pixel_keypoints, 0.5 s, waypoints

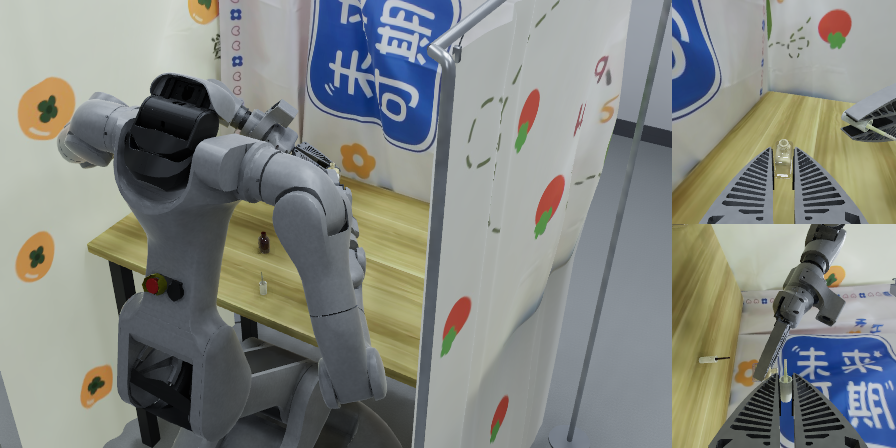R -14 -107 2001, -7 -55 83, 8 -83 -55, 16. L -9 -120 2100, 85 52 12, -23 56 -80, 26. Camera 1278, 0 -82 -57

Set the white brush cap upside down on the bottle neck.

R506451524497404513490394514 L454386500495429505497422495
